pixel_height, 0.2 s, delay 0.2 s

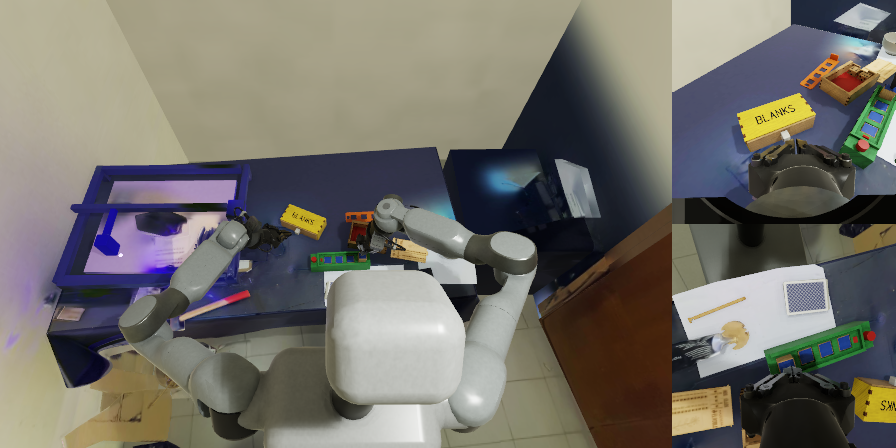R 84 1269 611, -21 98 5, -96 -21 20, 0. L -175 1261 692, 53 71 46, 65 0 -76, 6. Camera 1347, 0 86 50, 100 1 0

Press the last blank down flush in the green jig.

R362259048499500500500 L290234085500500500499
